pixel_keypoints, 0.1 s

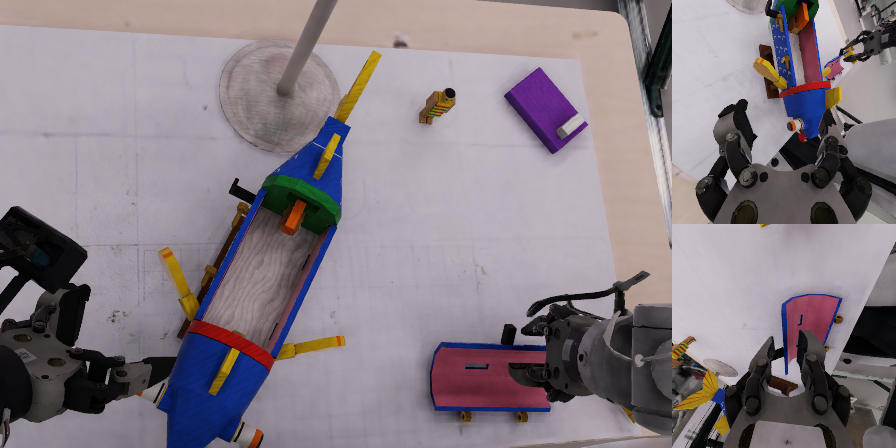R 216 139 880, -26 9 96, -5 99 -10, 32. L -180 97 673, 52 -17 84, 82 38 -43, 89. Camera 852, 27 -27 -92

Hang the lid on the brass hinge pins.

R749697508689653507688718507 L167741500338717499245627501
